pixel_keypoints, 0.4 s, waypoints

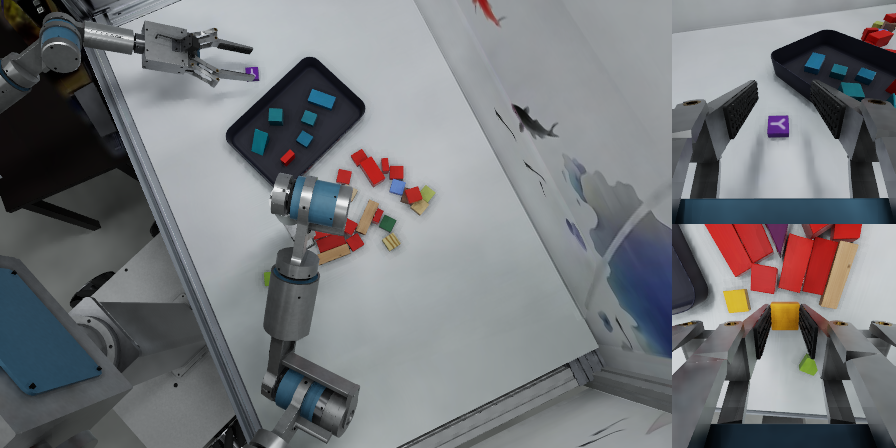R -73 18 1040, 0 16 99, 51 85 -14, 28. L -191 -346 1093, 86 2 50, 8 98 -17, 55. Camera 1096, 0 -16 -99

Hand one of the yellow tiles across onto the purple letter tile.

R474493473474503474482513479 L357246500413288500412236501
